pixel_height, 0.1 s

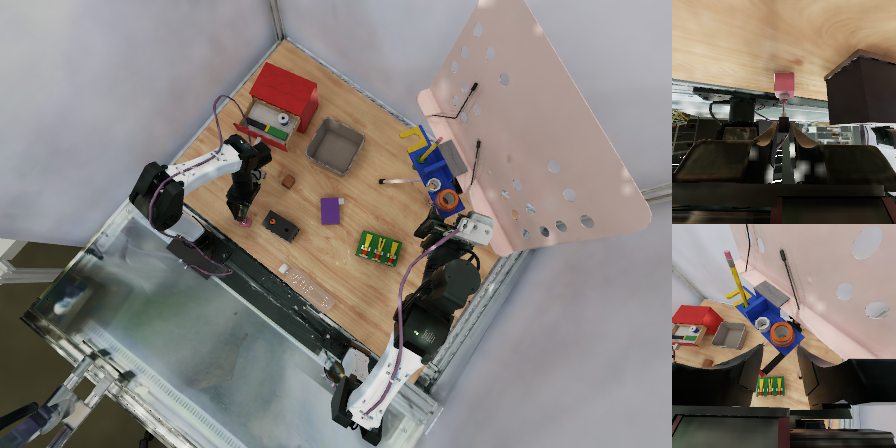R 240 653 121, 33 25 91, 94 0 -34, 53. L -293 1001 185, -14 87 -46, 95 -1 -30, 15. Camera 1087, 1 99 15, 100 -1 0

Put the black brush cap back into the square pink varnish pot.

R447215434500500500499 L241215082501498500485
